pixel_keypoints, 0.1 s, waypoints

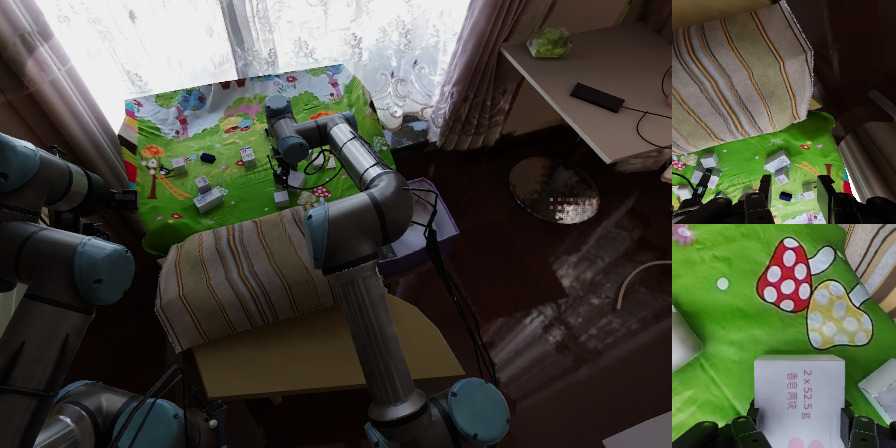R -153 -147 1358, 1 57 82, -41 76 -51, 60. L -422 -33 801, -2 14 99, -100 3 -3, 41. Camera 1179, -1 -57 -82

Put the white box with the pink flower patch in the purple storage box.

R450376460460407462450429465 L251456500272476500300475500
